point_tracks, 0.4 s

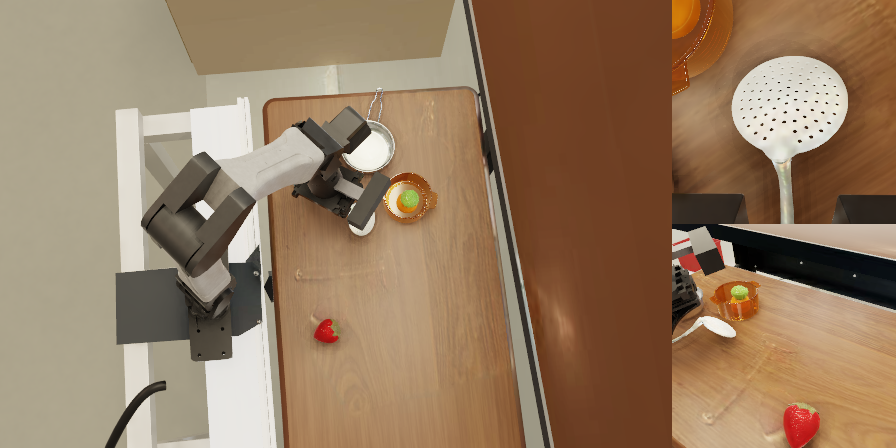R -37 -57 1331, 17 34 93, -52 83 -21, 11. Camera 1298, 0 -23 -97
0: (299.8, 163.6, 1.220)
1: (319.3, 184.5, 1.334)
2: (310.1, 198.9, 1.327)

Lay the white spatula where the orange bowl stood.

0: (301.1, 165.4, 1.223)
1: (318.7, 189.0, 1.336)
2: (312.4, 198.2, 1.332)
